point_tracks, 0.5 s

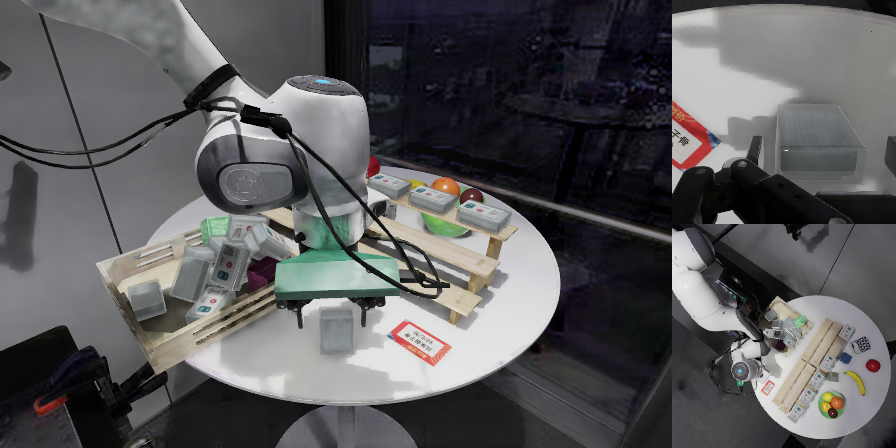R -6 149 559, 2 84 55, -100 2 1, 83. Camera 453, -1 -87 -49
0: (329.6, 260.9, 0.494)
1: (367.0, 323.7, 0.559)
2: (297.4, 325.0, 0.560)

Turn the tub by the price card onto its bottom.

0: (334.4, 246.5, 0.560)
1: (370.2, 326.7, 0.561)
2: (300.7, 327.6, 0.561)
